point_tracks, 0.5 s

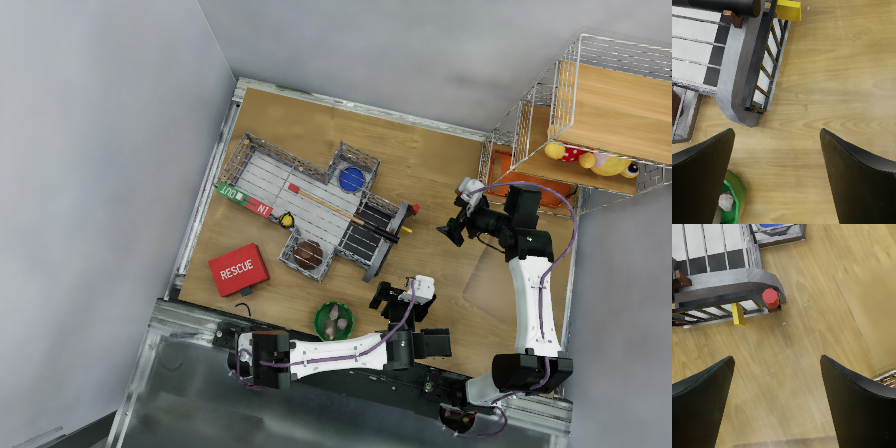R 289 -21 955, -66 -31 68, 59 -78 21, 80. L 152 164 944, 11 -68 72, 97 25 8, 79. Camera 1117, 0 -19 -98
0: (493.8, 231.0, 0.873)
1: (438.8, 231.2, 0.945)
2: (459.2, 200.7, 0.966)
10: (396.5, 331.0, 0.857)
11: (415.1, 293.4, 0.948)
12: (377.6, 284.3, 0.940)

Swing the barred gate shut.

0: (497.3, 232.1, 0.856)
1: (441.0, 231.6, 0.927)
2: (461.8, 199.8, 0.945)
10: (401.6, 335.3, 0.851)
11: (423.5, 299.9, 0.941)
12: (384.9, 289.6, 0.943)
